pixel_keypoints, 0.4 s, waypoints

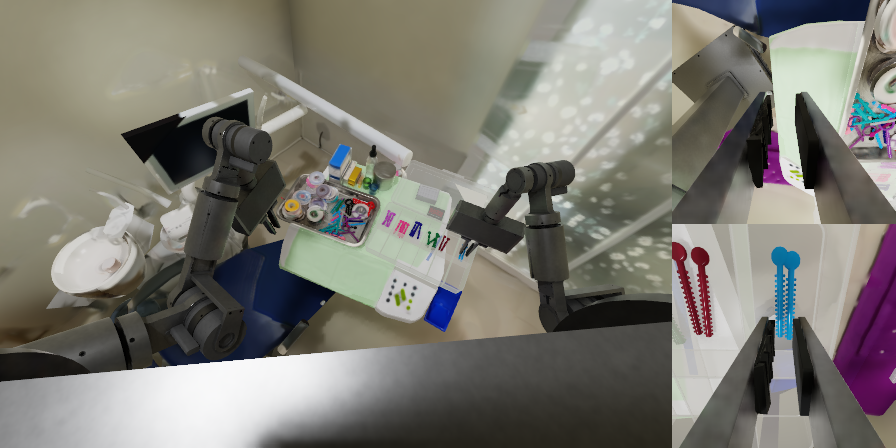R 383 78 861, -2 57 82, 88 40 -26, 11. L -166 8 771, 17 58 79, 43 -77 47, 14. Base. Head -5 58. Camera 816, -1 -53 -85

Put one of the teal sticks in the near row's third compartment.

R643491460621525464629531466 L421460500440499498436510503 B500500500 E500499
